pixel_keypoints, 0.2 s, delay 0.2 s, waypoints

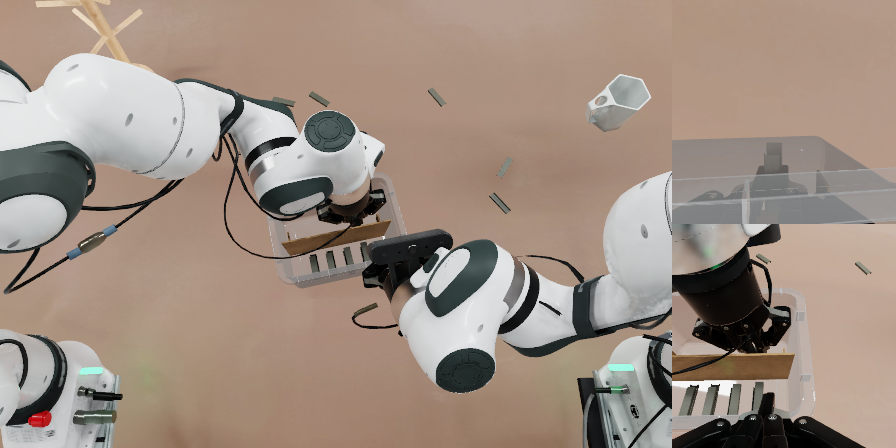R 95 53 947, -14 -34 93, 98 -20 7, 0. L 39 -9 1084, 15 33 93, 96 -25 -6, 16. Camera 1037, -1 -36 -93

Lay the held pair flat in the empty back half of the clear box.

R574591502550549502561545502 L514460505526493505517496504
